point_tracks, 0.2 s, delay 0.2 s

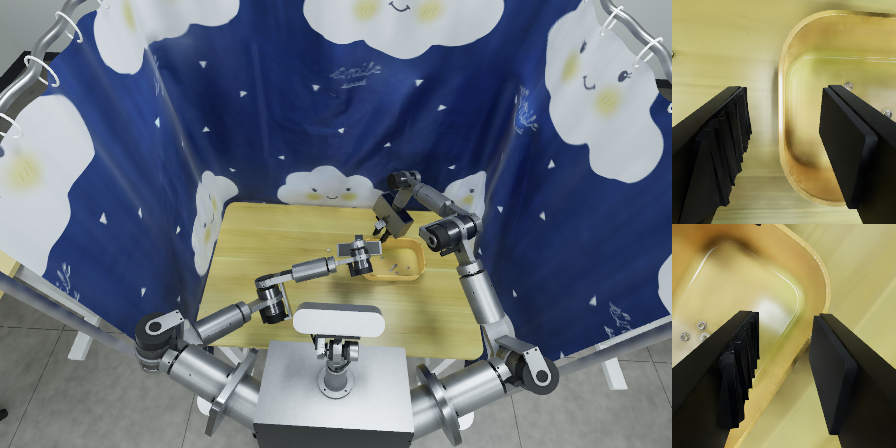R 162 44 1346, -26 62 74, -52 -74 43, 29. L 89 103 1322, 9 15 98, 99 -7 -8, 38. Camera 1277, 2 -54 -84
0: (392.2, 215.1, 1.257)
1: (383.9, 240.9, 1.335)
2: (376.2, 230.9, 1.357)
10: (359.5, 249.9, 1.204)
11: (368.6, 251.9, 1.319)
12: (352.5, 253.0, 1.324)

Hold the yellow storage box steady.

0: (404.9, 226.0, 1.253)
1: (390.4, 251.0, 1.325)
2: (384.7, 240.0, 1.348)
10: (359.1, 250.0, 1.205)
11: (367.9, 252.0, 1.321)
12: (352.2, 253.1, 1.326)
